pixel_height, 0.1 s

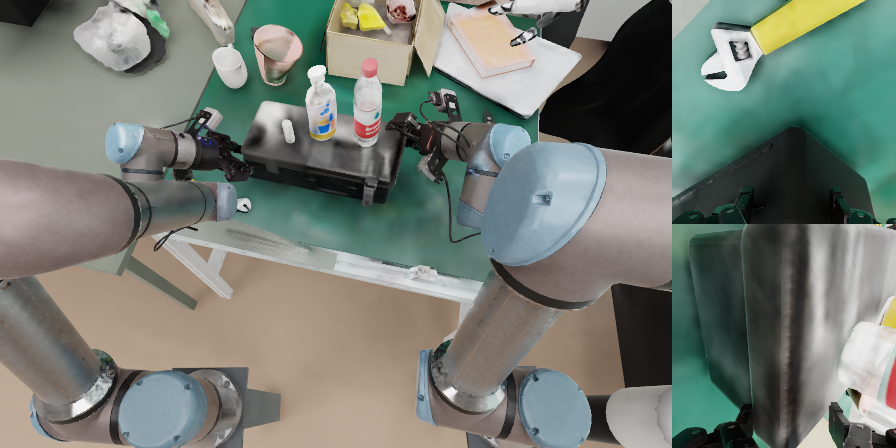R 132 776 585, -53 62 58, -65 -74 19, 63. L -228 823 549, 60 72 35, -52 1 86, 63. Camera 911, -2 91 41, 100 2 0

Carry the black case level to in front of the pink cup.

R387129137500499501499 L244154093501501499469
